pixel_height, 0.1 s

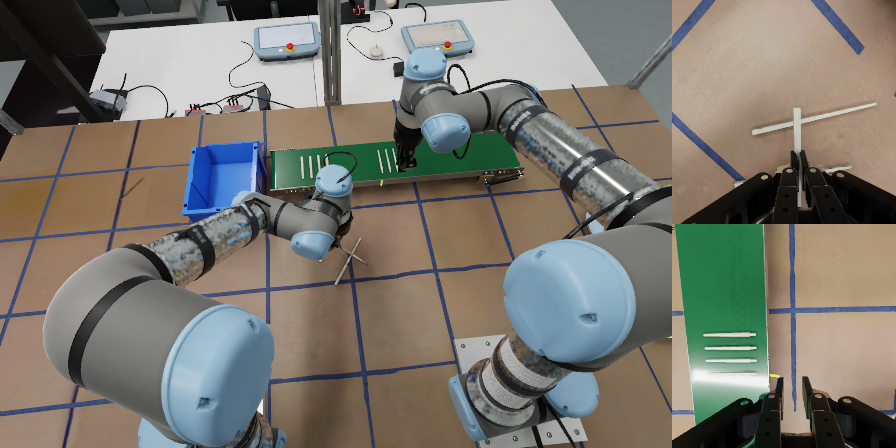R 165 749 572, 0 100 0, 10 0 -99, 22. L -17 887 403, -3 100 2, 59 0 81, 6. Camera 946, -2 89 46, 100 2 0

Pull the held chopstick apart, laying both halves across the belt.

R401165197500500500499 L347215108499467497494
